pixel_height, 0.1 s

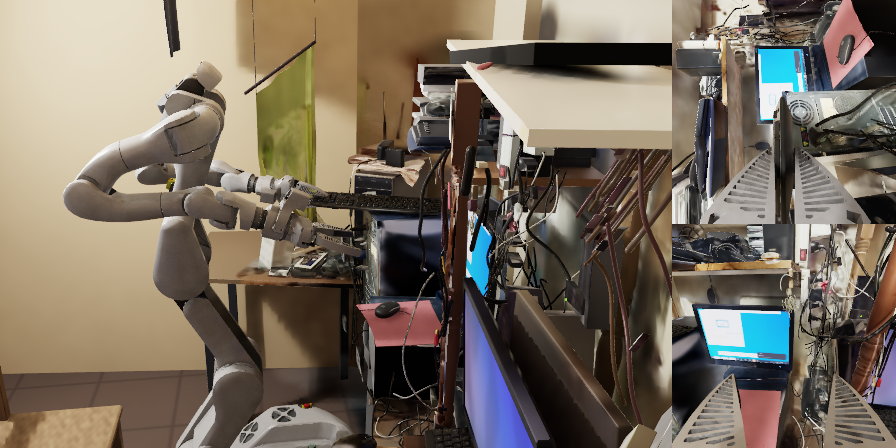R 43 608 1521, 93 32 15, 15 0 -99, 119. L -42 662 2059, 95 12 -28, -10 99 8, 23. Camera 938, 0 34 94, 100 0 0

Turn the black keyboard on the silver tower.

L324202271501485502477
